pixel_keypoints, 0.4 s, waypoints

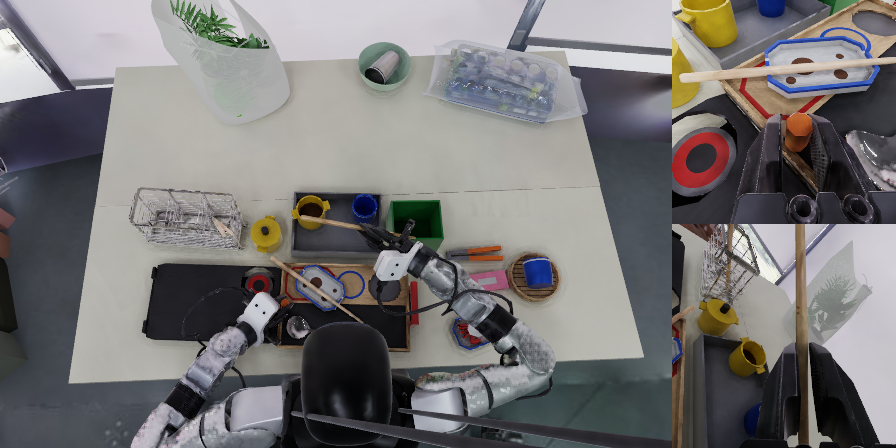R 52 12 950, -81 -51 29, 36 -82 -44, 7. L -102 162 1055, 59 -41 70, 73 63 -25, 16. Camera 1103, 0 -37 -93

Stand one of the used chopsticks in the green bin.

R611515465549481474550470471 L409666500456625501445611499
